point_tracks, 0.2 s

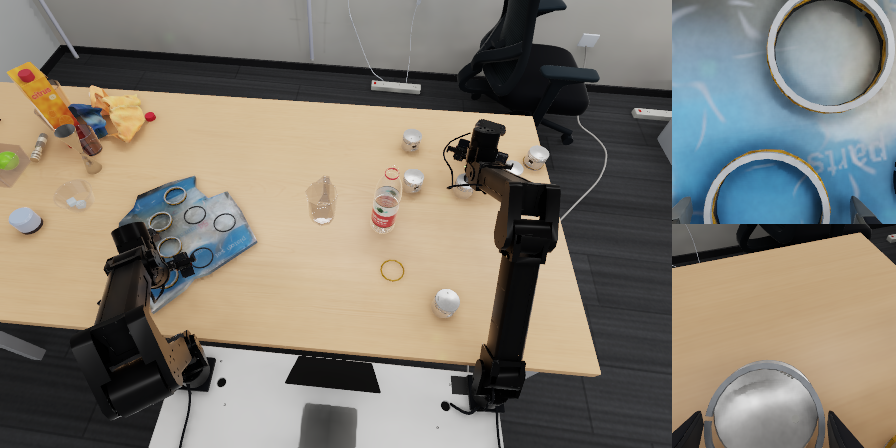R 410 -206 1098, 37 -40 84, 91 35 -23, 57. L -405 125 916, -20 17 96, 89 -39 26, 72. Camera 867, 1 -54 -84
0: (478.1, 162.5, 0.997)
1: (467.5, 147.1, 1.107)
2: (494.3, 155.4, 1.089)
10: (151.5, 274.4, 0.801)
11: (183.8, 268.7, 0.928)
12: (144.8, 285.1, 0.904)

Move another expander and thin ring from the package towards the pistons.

0: (478.1, 162.3, 1.003)
1: (469.1, 148.1, 1.112)
2: (492.0, 155.1, 1.097)
10: (151.6, 274.4, 0.801)
11: (183.8, 268.7, 0.928)
12: (144.8, 285.1, 0.904)
